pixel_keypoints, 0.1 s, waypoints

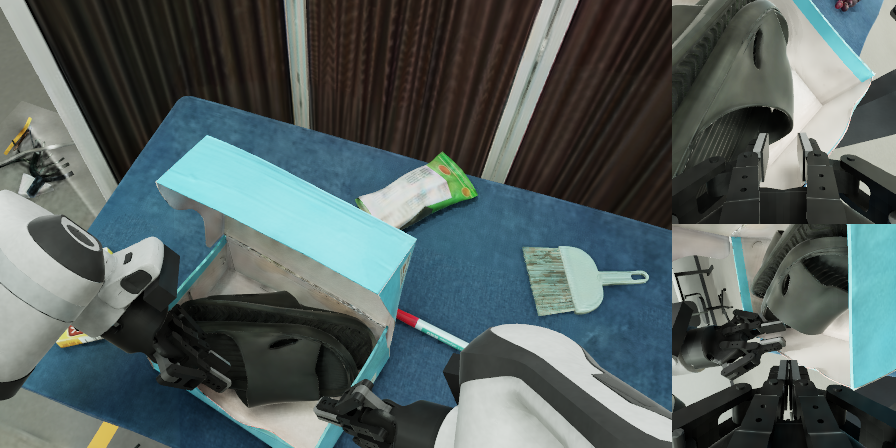R -4 209 678, -76 -4 65, 38 79 49, 2. L -154 189 777, 65 61 46, 18 46 -87, 24. Camera 859, 0 -54 -84

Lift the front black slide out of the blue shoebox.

R580833520490780522497792520 L310657485388744488384708494
